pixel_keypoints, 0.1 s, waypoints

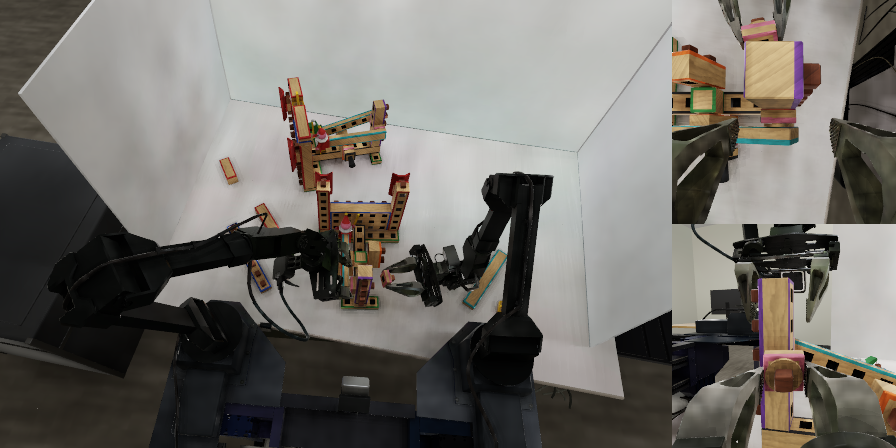R 124 128 934, -96 4 -27, -18 -85 50, 30. L 26 123 879, 48 44 76, -1 87 -49, 68. Camera 996, 1 -50 -87

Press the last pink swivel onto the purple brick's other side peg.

R598576497553589504551578488 L487560519514620515514560518
